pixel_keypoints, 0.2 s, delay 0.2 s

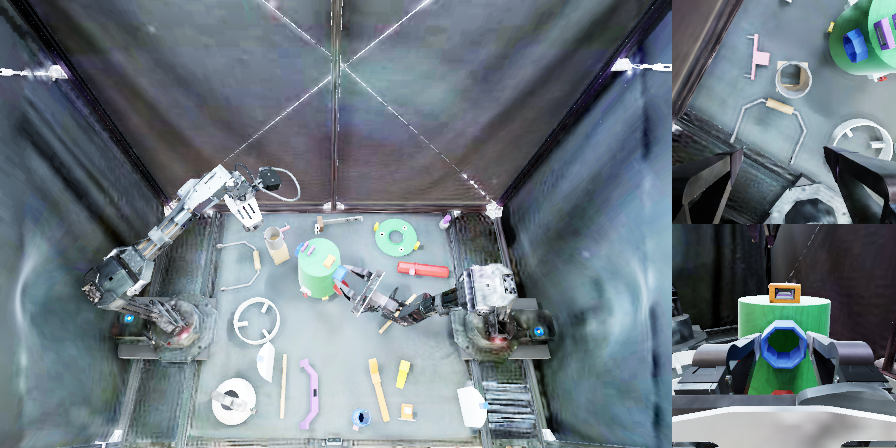R 17 150 1120, -84 -51 17, 53 -75 39, 42. L -238 -15 1035, 6 40 91, 56 75 -36, 62. Camera 1228, 1 -45 -89

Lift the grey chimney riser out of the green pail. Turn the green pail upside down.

R540607503504579510507571495 L401461493422509494406473496
